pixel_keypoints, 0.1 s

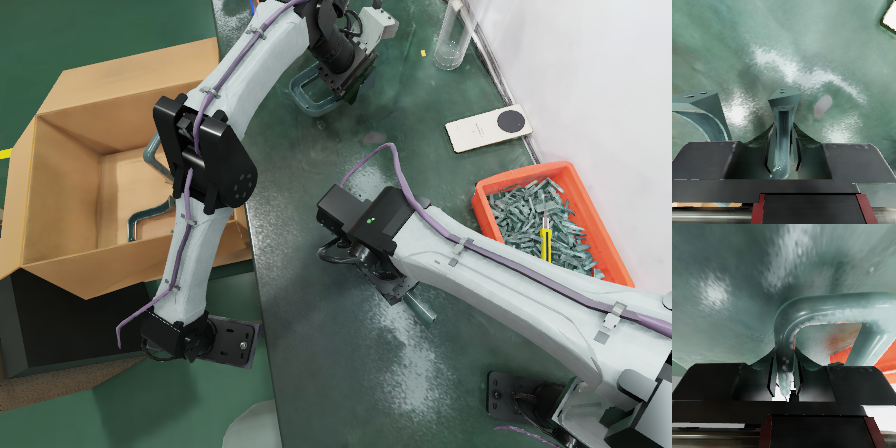R 115 115 538, 16 36 92, 77 -63 11, 22. L 27 -275 648, 48 2 88, 55 77 -32, 23. Camera 610, -8 -29 -95

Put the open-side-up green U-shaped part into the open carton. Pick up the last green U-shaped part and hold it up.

R575576445565601461574590456 L481258486514301495508292483
